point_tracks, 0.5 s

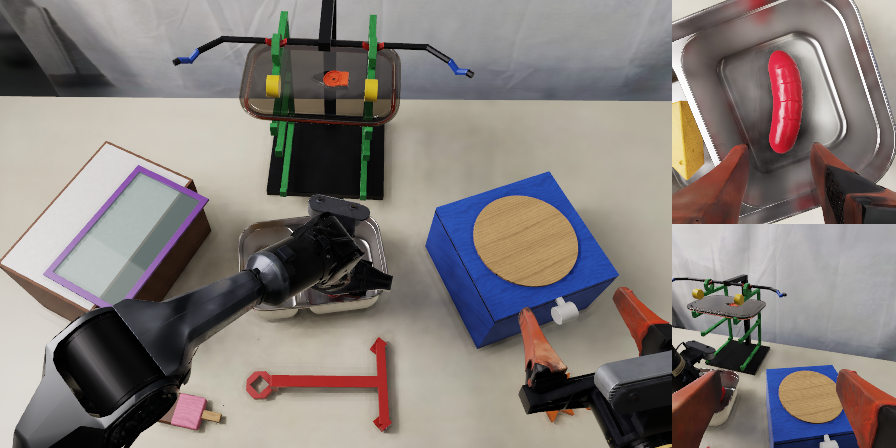R 229 84 555, -19 -75 63, 98 -19 8, 89. L -4 78 858, 3 24 97, 98 21 -8, 45. Camera 849, 0 -50 -86
0: (644.0, 436.8, 0.480)
1: (522.7, 324.0, 0.551)
2: (632.0, 301.2, 0.560)
10: (330.7, 262.9, 0.741)
11: (355.2, 282.1, 0.855)
12: (312.0, 272.7, 0.860)

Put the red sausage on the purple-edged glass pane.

0: (643.9, 436.9, 0.480)
1: (522.0, 324.3, 0.551)
2: (632.4, 301.2, 0.560)
10: (332.8, 253.6, 0.737)
11: (361.4, 269.2, 0.851)
12: (317.3, 260.6, 0.858)
